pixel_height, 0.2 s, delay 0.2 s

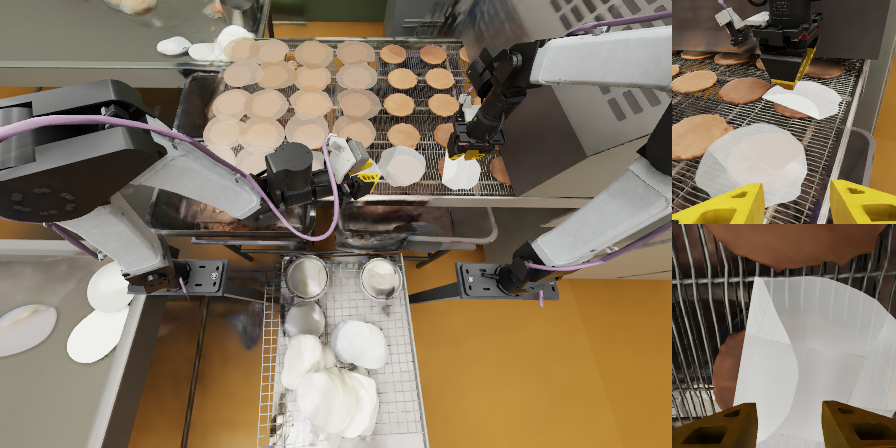R 319 505 381, 1 100 0, 100 -1 -2, 28. L 72 431 286, 91 16 37, 38 -1 -93, 28. Camera 926, 0 93 36, 100 0 0

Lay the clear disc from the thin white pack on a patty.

R459158412499500501501 L371171495500500500501
